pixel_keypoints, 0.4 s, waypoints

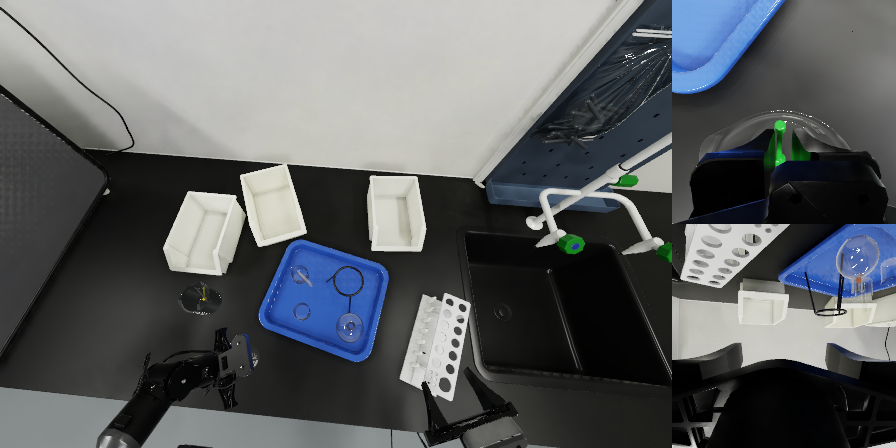R 215 304 473, -23 -61 76, -97 22 -12, 85. L -229 338 629, 35 29 89, 33 85 -41, 11. Camera 776, 1 -45 -89

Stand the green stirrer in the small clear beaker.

R656858499637724501585749499 L373713500412702505410690497
